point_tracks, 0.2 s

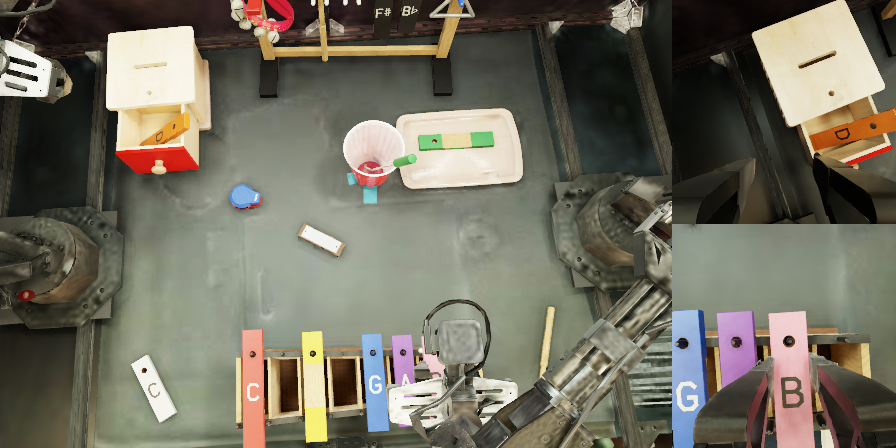R 136 194 685, -2 -22 98, 100 -5 1, 27. L -401 -200 709, 14 -14 98, 96 26 -10, 42. Camera 854, -1 -28 -96
0: (458.4, 419.5, 0.568)
1: (418.5, 367.7, 0.685)
2: (453.1, 366.0, 0.685)
10: (-19.8, 68.5, 0.591)
11: (71.0, 87.3, 0.706)
12: (31.0, 76.9, 0.712)

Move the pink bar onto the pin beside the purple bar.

0: (457.1, 419.1, 0.575)
1: (428.6, 366.4, 0.691)
2: (443.2, 365.8, 0.691)
10: (-19.8, 68.5, 0.591)
11: (71.3, 87.3, 0.706)
12: (30.6, 76.8, 0.712)
